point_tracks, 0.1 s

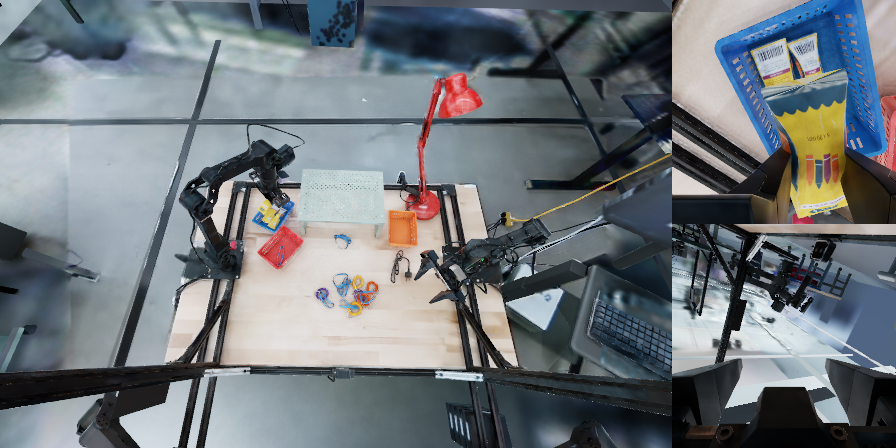R 275 202 840, -82 53 -23, 55 83 -3, 79. L -252 -93 1038, -14 52 84, 68 67 -30, 24. Camera 1043, 0 -43 -90
0: (452.8, 267.3, 0.868)
1: (416.0, 275.8, 0.842)
2: (434.1, 302.8, 0.838)
10: (267.9, 178.9, 0.937)
11: (273.5, 203.4, 1.032)
12: (266.5, 196.0, 1.045)

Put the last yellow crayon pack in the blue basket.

0: (452.7, 267.3, 0.868)
1: (416.0, 275.8, 0.842)
2: (434.0, 302.8, 0.839)
10: (269.6, 186.5, 0.988)
11: (273.1, 207.3, 1.086)
12: (270.1, 204.0, 1.092)
